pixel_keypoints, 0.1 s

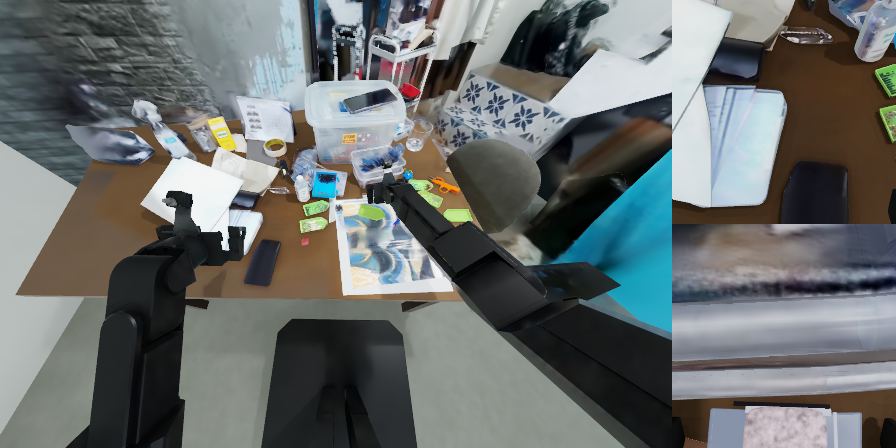R 163 -127 740, -14 -25 96, 98 -18 10, 86. L -255 15 438, 0 -34 94, 100 2 0, 99. Base. Camera 591, 0 -50 -87

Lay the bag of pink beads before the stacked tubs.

R558448469529448474560441475 L345551501412511500358510500 B500500500
